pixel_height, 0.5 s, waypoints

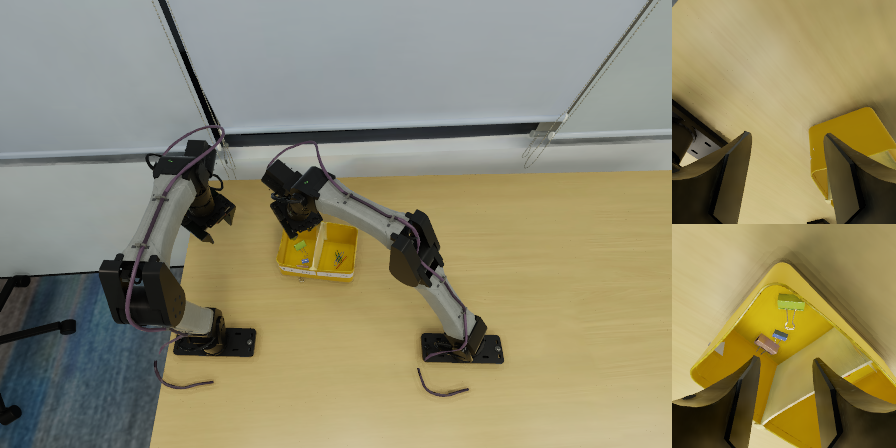R -92 873 458, -25 94 23, 81 7 58, 43. L -290 819 432, -16 98 11, 59 1 81, 59. Camera 989, 0 88 48, 100 0 0

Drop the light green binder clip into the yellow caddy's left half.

R315225161498508497501 L218230170500500500501
